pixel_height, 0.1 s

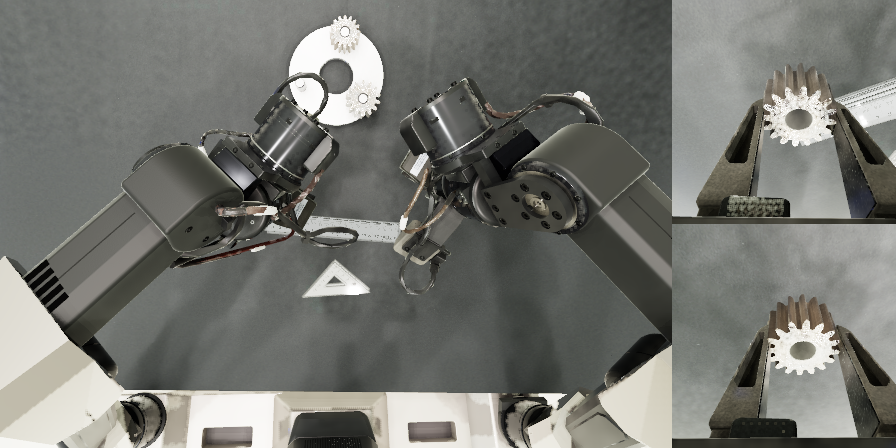R 133 491 -13, 0 100 0, -86 0 50, 43. L -84 492 -24, 3 100 6, 87 0 -50, 43. Camera 563, -1 99 -16, 100 1 0

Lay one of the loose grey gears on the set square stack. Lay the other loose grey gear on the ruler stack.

R435180071500500500485 L277185071500500500485
